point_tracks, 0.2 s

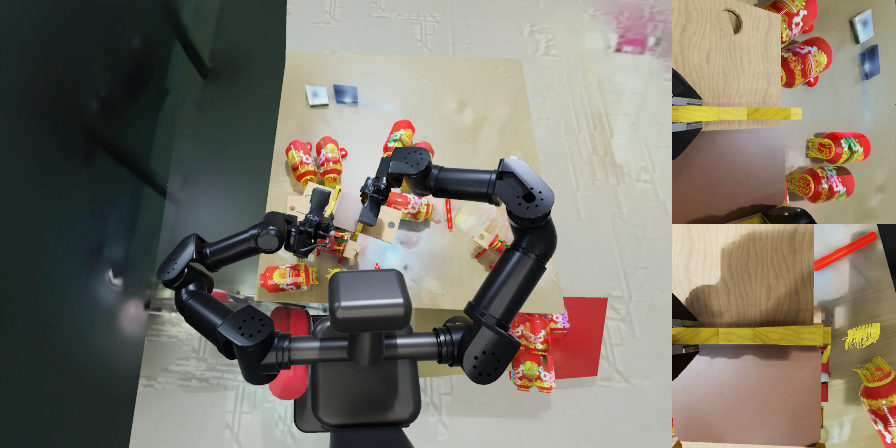R 109 -71 1054, -12 28 95, -93 -36 -1, 12. L -30 -25 1041, 25 -31 91, 94 32 -15, 12. Camera 1326, -1 -32 -95
0: (377.8, 188.3, 0.940)
1: (373.6, 204.2, 1.054)
2: (364.5, 200.6, 1.054)
10: (315.2, 228.4, 0.931)
11: (331.4, 218.0, 1.039)
12: (322.2, 214.9, 1.044)

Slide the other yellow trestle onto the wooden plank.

0: (377.8, 188.3, 0.940)
1: (371.8, 203.5, 1.054)
2: (366.2, 201.3, 1.054)
10: (317.2, 229.1, 0.931)
11: (331.6, 218.0, 1.039)
12: (325.8, 216.1, 1.042)
